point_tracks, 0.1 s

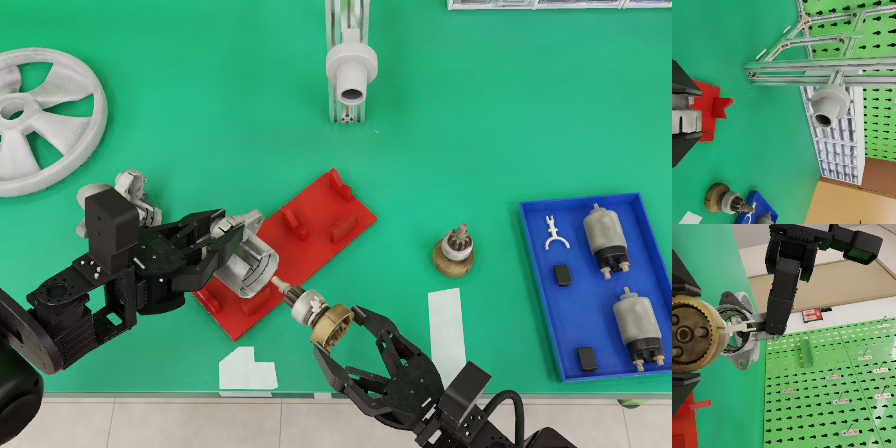R 2 132 768, -74 -60 29, 66 -59 47, 61. L -136 5 773, 64 -45 63, 75 55 -37, 28. Camera 885, -2 -46 -89
0: (414.5, 399.2, 0.734)
1: (315.6, 354.8, 0.749)
2: (359.3, 310.4, 0.787)
10: (145.1, 277.3, 0.698)
11: (239.1, 239.0, 0.765)
12: (212.6, 217.8, 0.782)

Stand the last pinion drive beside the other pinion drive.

0: (412.5, 398.3, 0.737)
1: (326.0, 340.3, 0.751)
2: (347.6, 317.8, 0.770)
10: (102.2, 270.9, 0.698)
11: (187.0, 234.9, 0.785)
12: (175.7, 226.6, 0.792)
